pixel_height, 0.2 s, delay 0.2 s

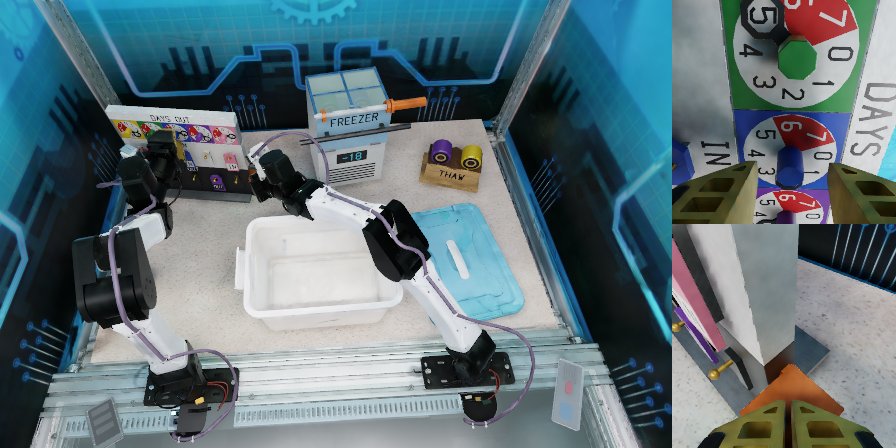R -206 834 673, -58 47 66, 76 1 66, 0. L -381 700 675, 9 0 100, -3 -100 0, 35. Camera 945, 0 85 53, 100 0 0

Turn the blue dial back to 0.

R259177106498500497500 L174140243501498521501
